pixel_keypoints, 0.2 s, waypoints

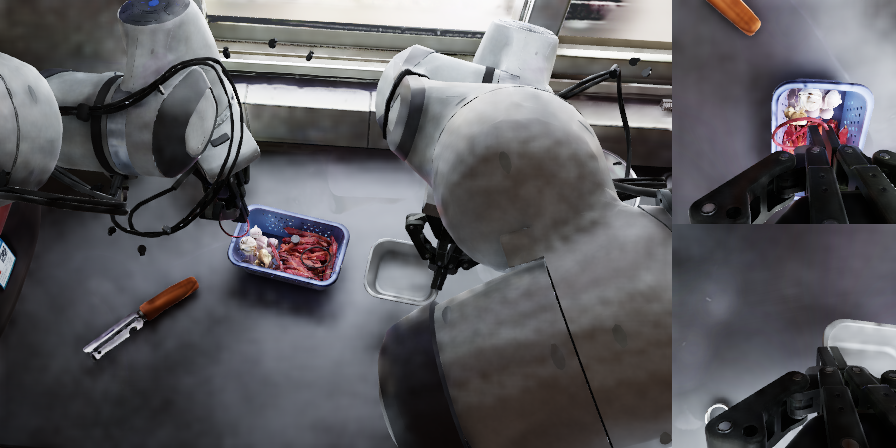R 135 72 946, -19 82 53, -97 -23 1, 3. L -131 -16 964, 12 57 81, 23 -81 53, 6. Camera 966, 0 -49 -87

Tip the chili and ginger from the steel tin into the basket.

R628461544605580525592577523 L410416494434487494430506498
